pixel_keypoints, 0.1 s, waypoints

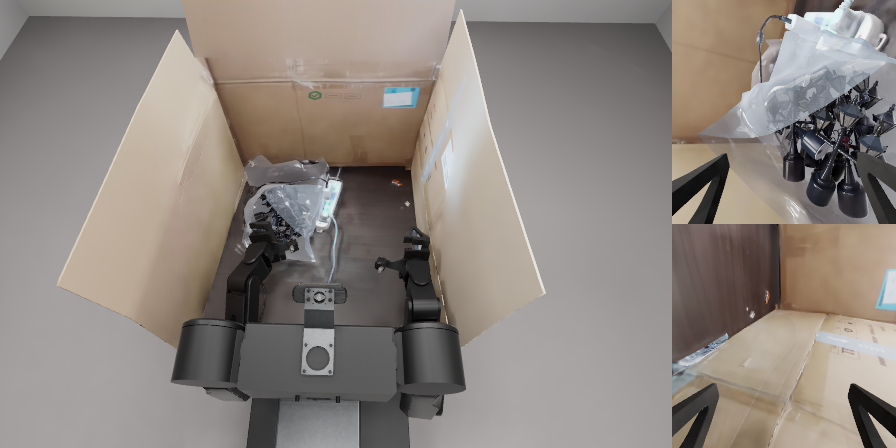R 213 54 1129, 4 -63 78, 0 -78 -63, 99. L -189 17 1222, 19 -60 78, 26 79 55, 99. Camera 1207, -1 -49 -87

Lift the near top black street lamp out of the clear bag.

L424548497439536501432488503
